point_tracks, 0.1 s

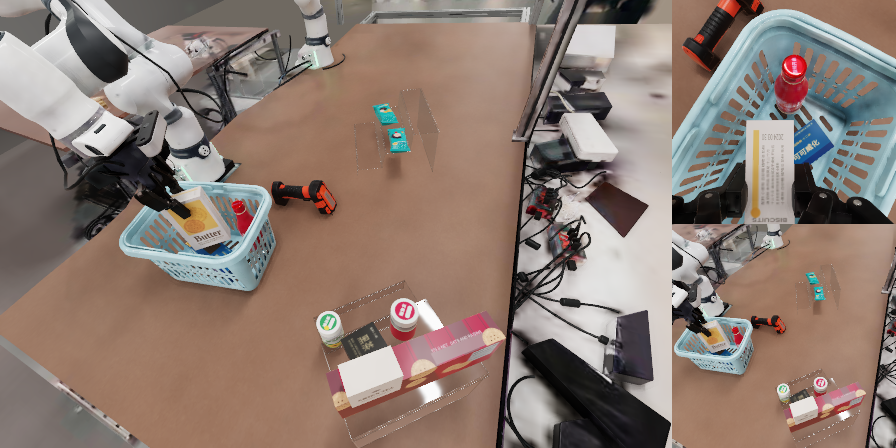R -344 -44 672, 38 55 74, 27 70 -66, 32. Camera 643, -13 -65 -75
0: (138.6, 168.3, 0.583)
1: (185.4, 197.5, 0.689)
2: (183.9, 212.6, 0.655)

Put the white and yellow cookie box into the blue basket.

0: (139.3, 179.4, 0.585)
1: (184.8, 208.9, 0.689)
2: (182.8, 223.8, 0.654)
